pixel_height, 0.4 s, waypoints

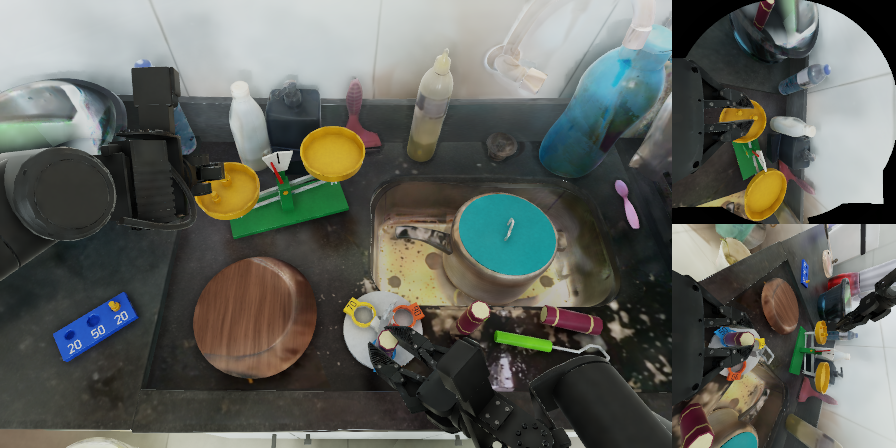R 77 625 156, -56 56 62, 74 0 67, 32. L -211 528 404, -4 77 64, 100 0 6, 23. Camera 691, 0 87 50, 100 0 0

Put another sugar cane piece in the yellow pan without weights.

R387339072500500500468 L206171163500500500501
